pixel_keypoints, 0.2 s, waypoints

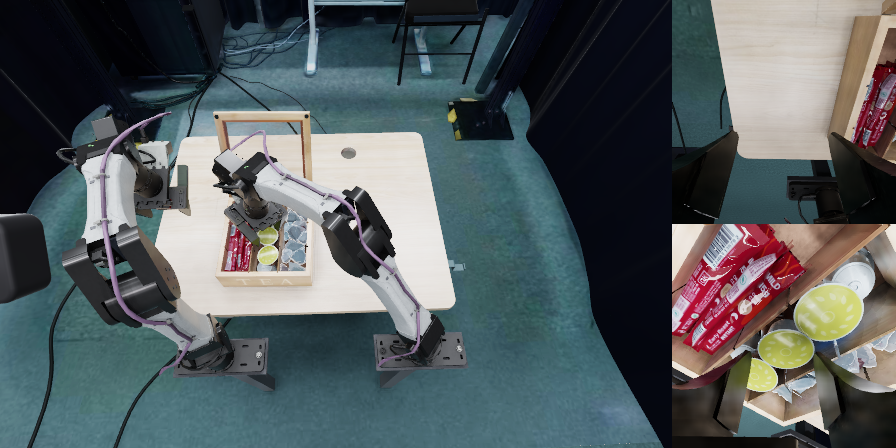R -178 25 888, -20 40 89, 69 -59 42, 61. L -394 -32 822, -1 18 98, 100 -4 2, 87. Camera 866, 0 -50 -87

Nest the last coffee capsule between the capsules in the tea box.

R431484503416530501442500505 L306461500356478500311481500
